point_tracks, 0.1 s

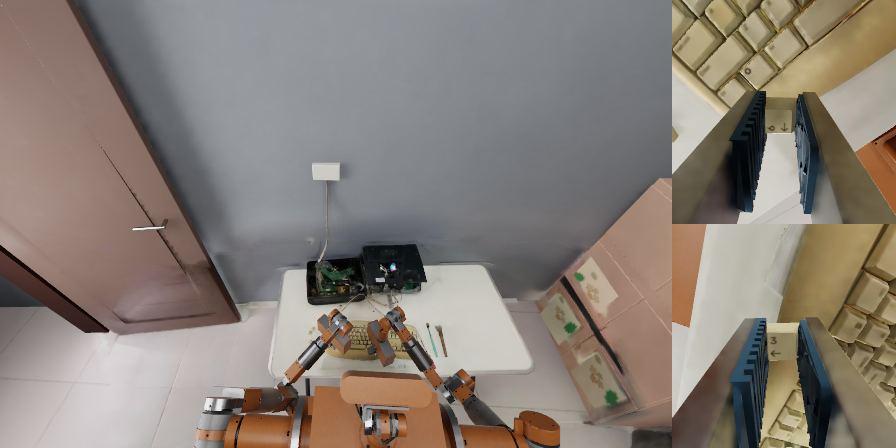R 184 569 1259, 1 70 72, -36 -67 65, 13. L -10 543 1285, -1 70 71, 71 51 -49, 14. Camera 1374, 0 -70 -71
0: (380.5, 342.5, 1.173)
1: (379.4, 357.0, 1.248)
2: (376.0, 349.8, 1.270)
10: (333.9, 333.6, 1.199)
11: (336.4, 347.7, 1.277)
12: (331.1, 342.4, 1.293)

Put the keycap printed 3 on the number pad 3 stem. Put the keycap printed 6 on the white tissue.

0: (393.2, 338.1, 1.186)
1: (390.7, 352.1, 1.264)
2: (388.7, 345.9, 1.282)
10: (346.0, 341.8, 1.180)
11: (347.9, 354.8, 1.260)
12: (342.7, 351.0, 1.271)
